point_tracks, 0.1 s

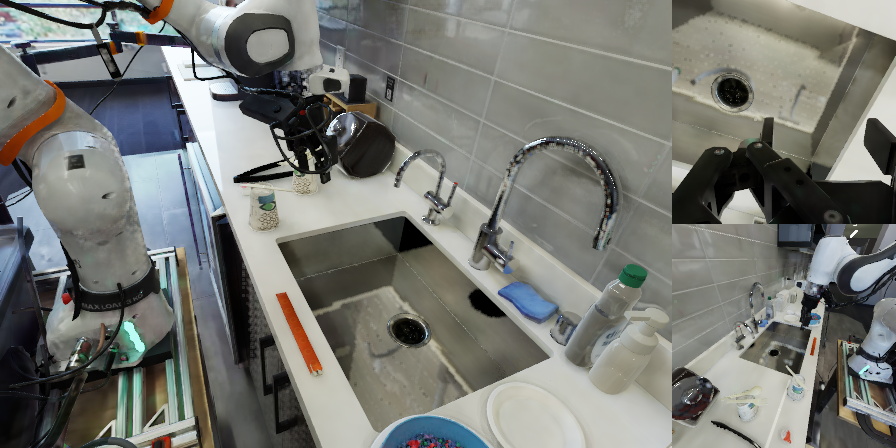R -44 -102 808, 10 81 58, -66 -38 65, 68. Camera 809, 5 -82 -57
0: (306.0, 117.8, 0.738)
1: (328.5, 180.9, 0.779)
2: (301.7, 168.1, 0.836)

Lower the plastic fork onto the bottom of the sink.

0: (304.3, 107.9, 0.823)
1: (321.7, 165.6, 0.867)
2: (298.4, 154.5, 0.919)
